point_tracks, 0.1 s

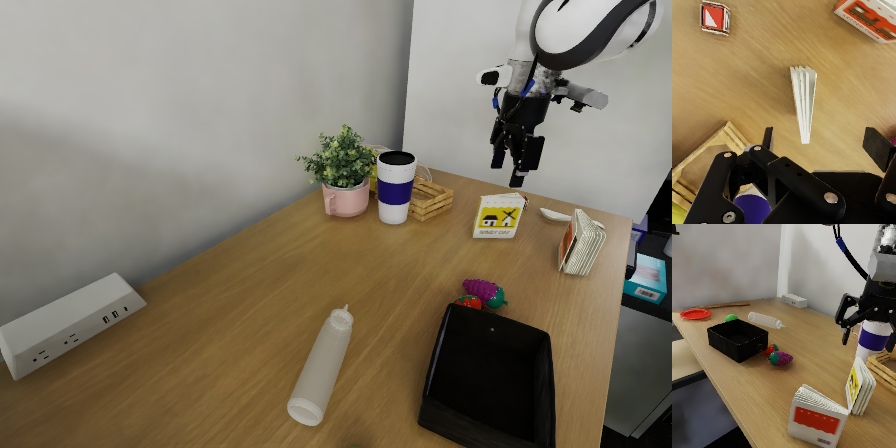R 343 -95 662, 3 84 54, -2 54 -84, 88. Camera 443, -3 -84 -54
0: (521.2, 117.3, 0.597)
1: (494.7, 166.9, 0.708)
2: (516.7, 189.4, 0.617)

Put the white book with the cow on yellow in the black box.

0: (516.6, 129.6, 0.615)
1: (491.1, 176.6, 0.724)
2: (514.2, 199.4, 0.633)
